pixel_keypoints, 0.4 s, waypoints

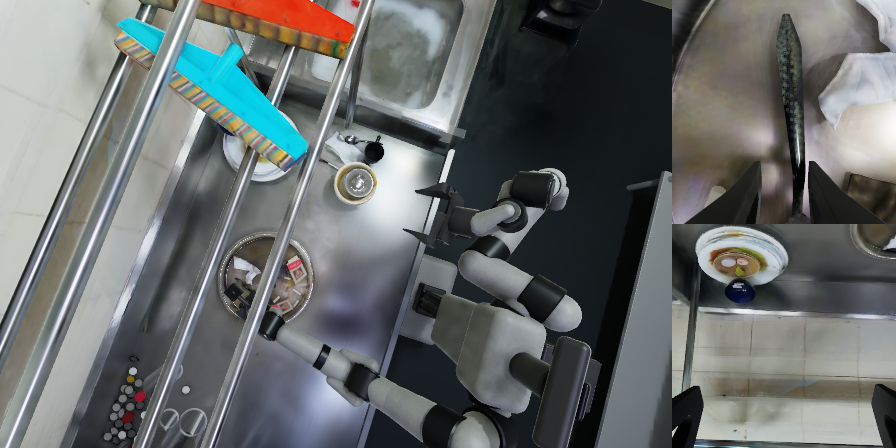R 178 -28 683, -75 -21 63, -32 95 -6, 89. L -288 246 1031, -36 -21 91, 69 -72 11, 24. Camera 1081, 0 -8 -100

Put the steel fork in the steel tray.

R604454576564422588546473540 L420637457421602462410620461
